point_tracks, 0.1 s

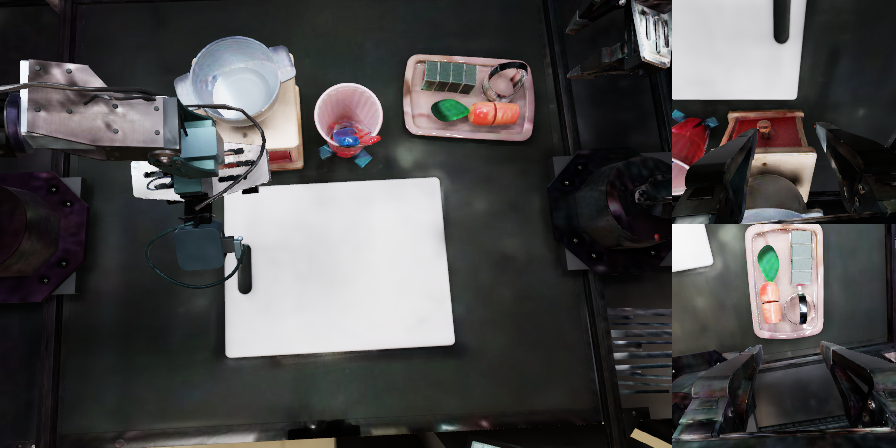R 322 -233 579, -36 13 93, 7 -98 16, 60. L -153 -53 582, -2 13 99, -99 12 -4, 57. Camera 699, 1 -17 -99
0: (671.6, -4.4, 0.468)
1: (576.2, 78.5, 0.573)
2: (574.8, 23.9, 0.586)
10: (196.2, 159.4, 0.463)
11: (194.3, 187.8, 0.580)
12: (251.6, 181.1, 0.583)

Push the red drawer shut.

0: (671.5, -4.1, 0.469)
1: (576.1, 79.0, 0.573)
2: (574.7, 23.8, 0.586)
10: (190.7, 154.7, 0.456)
11: (189.4, 188.3, 0.573)
12: (250.2, 180.5, 0.575)
